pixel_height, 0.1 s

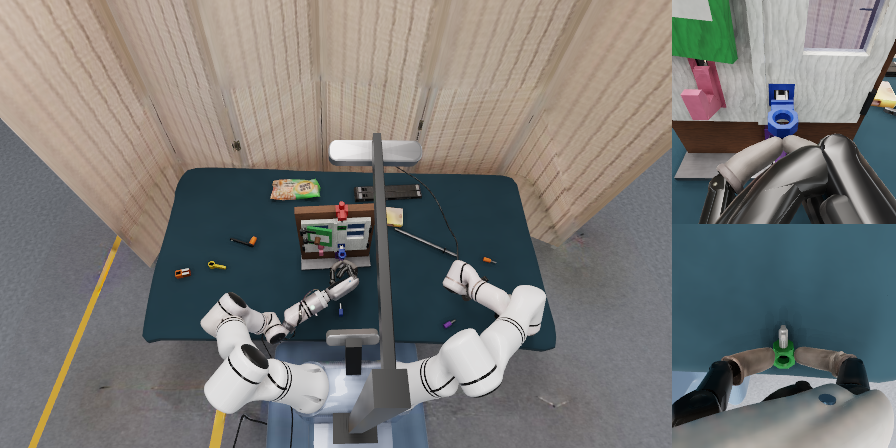R 562 1214 356, 0 98 -19, 100 0 0, 17, tips 14 96 115, 4 117 149, -8 78 94, -25 82 77, -43 76 77. L 28 1122 529, -3 36 93, 100 -3 5, 0, tips 14 98 106, 42 103 135, 34 75 79, 51 74 70, 61 80 51. Camera 1255, 0 86 51, 100 0 0

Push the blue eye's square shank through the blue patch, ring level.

R507321042500500500506t500500500i500500500l500500500 L343260133500500500500i500500500
